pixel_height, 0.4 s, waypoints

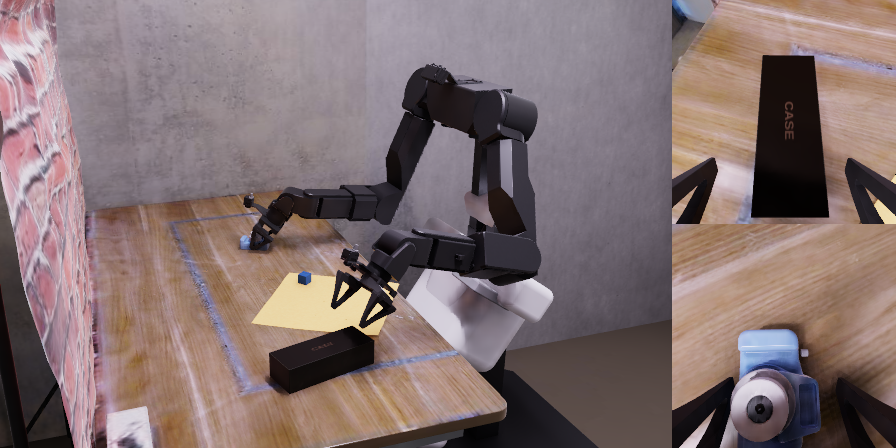R -235 772 1971, -59 80 11, 16 -1 99, 79. L 28 672 1310, -59 70 -40, -56 0 83, 98. Camera 791, 0 34 94, 100 0 0

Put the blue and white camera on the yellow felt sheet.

R258241019499499500485 L350313119500501501501
